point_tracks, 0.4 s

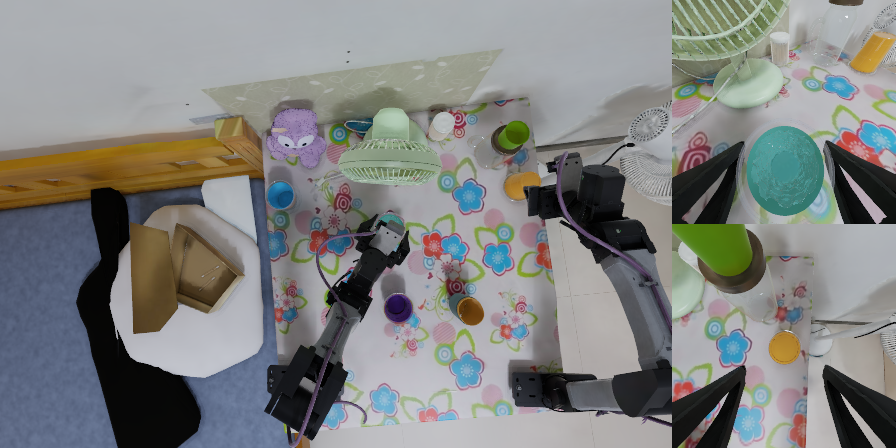R 478 -83 886, -3 -44 90, 98 -17 -5, 76. L 136 7 973, 46 -71 54, 87 48 -10, 81. Camera 1057, -7 -7 -99
0: (575.8, 208.7, 0.778)
1: (523.9, 191.2, 0.888)
2: (566.5, 183.7, 0.883)
10: (370.7, 263.5, 0.909)
11: (408.1, 236.7, 0.968)
12: (372.6, 217.3, 0.978)

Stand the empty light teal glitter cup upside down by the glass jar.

0: (575.8, 208.7, 0.778)
1: (523.8, 191.2, 0.888)
2: (566.5, 183.8, 0.883)
10: (370.9, 264.3, 0.880)
11: (408.9, 236.7, 0.940)
12: (373.0, 217.1, 0.950)
